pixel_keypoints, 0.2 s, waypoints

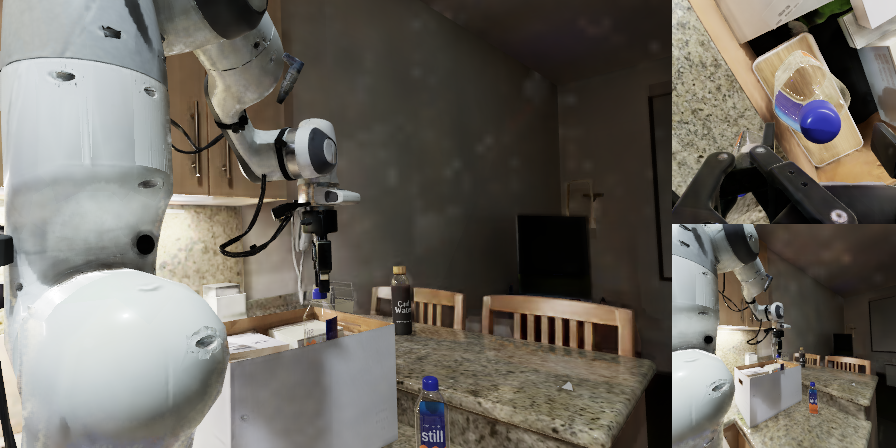R -29 134 836, 4 100 -2, -14 2 99, 72. Camera 460, -4 -100 3

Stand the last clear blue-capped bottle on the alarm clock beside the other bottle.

R498485485505574473497567493
